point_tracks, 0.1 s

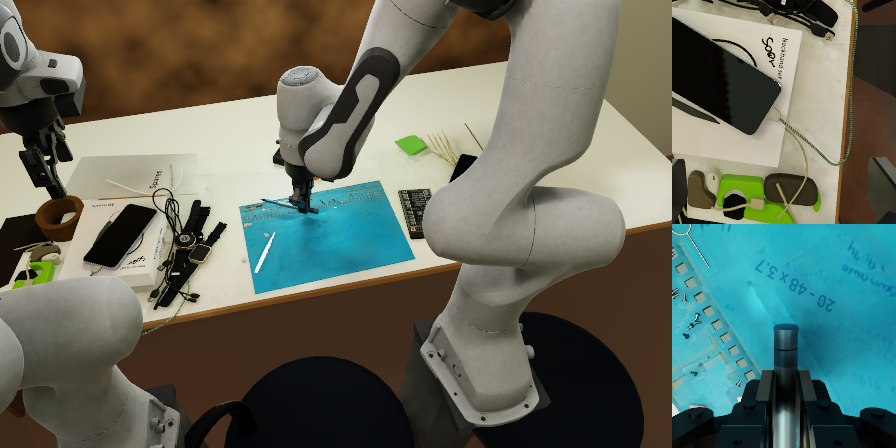R -72 -45 1093, -3 65 76, -25 73 -63, 10. L -438 -78 778, -1 68 73, 25 71 -66, 85. Camera 849, 0 -64 -76
0: (302.7, 164.4, 1.002)
1: (306.0, 199.3, 1.103)
2: (302.1, 208.8, 1.084)
10: (28.3, 111.8, 0.690)
11: (58.5, 197.6, 0.744)
12: (66.0, 155.3, 0.812)

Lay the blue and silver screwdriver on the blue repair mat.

0: (309.1, 156.1, 0.980)
1: (311.8, 193.7, 1.079)
2: (310.9, 200.3, 1.066)
